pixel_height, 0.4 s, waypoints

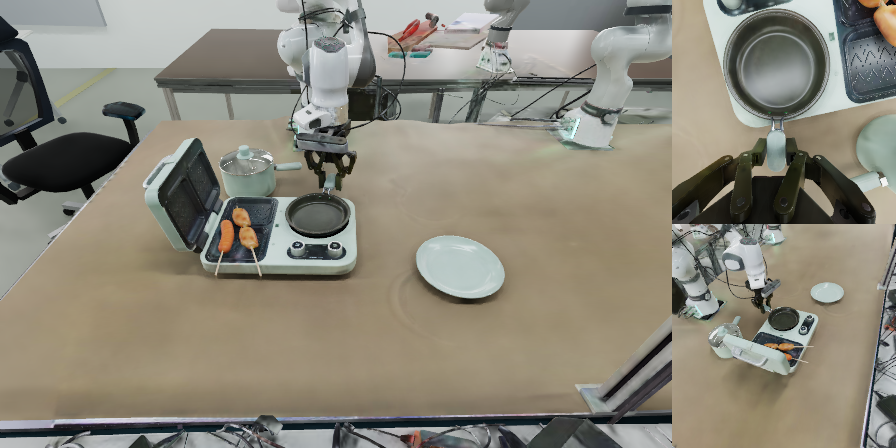R -13 545 832, 0 100 -1, -98 0 22, 29. Camera 619, 0 64 77, 100 0 0

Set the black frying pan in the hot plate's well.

R331185075500500500471
